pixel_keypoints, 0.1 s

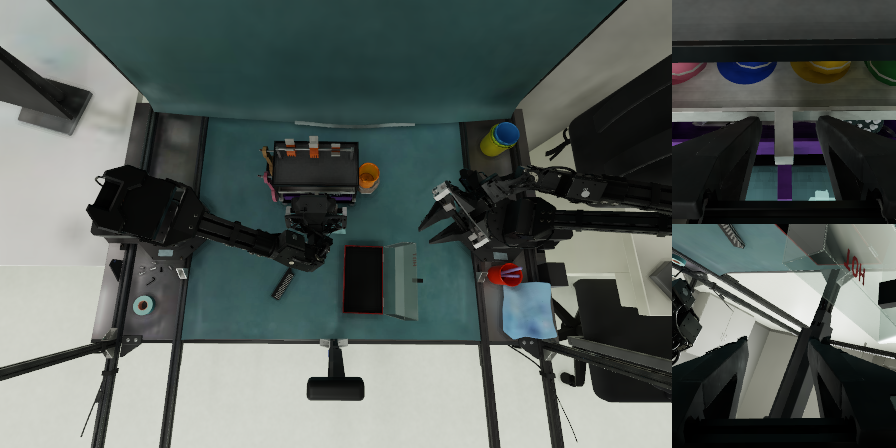R 206 22 585, -70 53 48, 68 70 22, 34. L -49 -72 711, 0 -74 68, 100 1 1, 32. Camera 783, 1 -21 -98

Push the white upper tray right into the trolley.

R643470500585504501598525499 L479507497489457497473458497
